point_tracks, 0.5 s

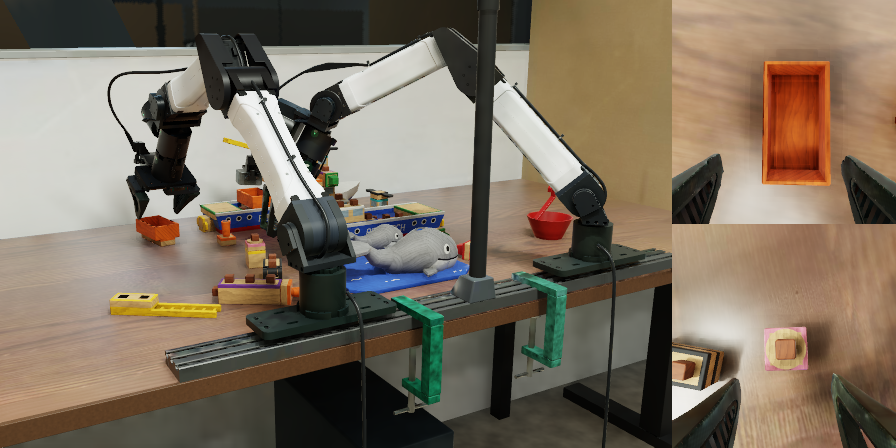R -119 5 1255, -46 88 7, -28 -22 93, 57. L -352 -28 1384, -31 77 56, 78 -13 61, 77. Camera 379, 0 -97 -24
0: (300.7, 167.6, 1.247)
1: (274.2, 232.0, 1.219)
2: (265.9, 222.3, 1.291)
10: (169.2, 160.6, 1.317)
11: (180.6, 207.3, 1.414)
12: (135.0, 212.9, 1.355)

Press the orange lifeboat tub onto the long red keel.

0: (300.8, 167.7, 1.247)
1: (274.3, 232.0, 1.220)
2: (266.0, 222.3, 1.291)
10: (170.2, 157.9, 1.316)
11: (182.3, 204.1, 1.414)
12: (136.3, 210.0, 1.356)
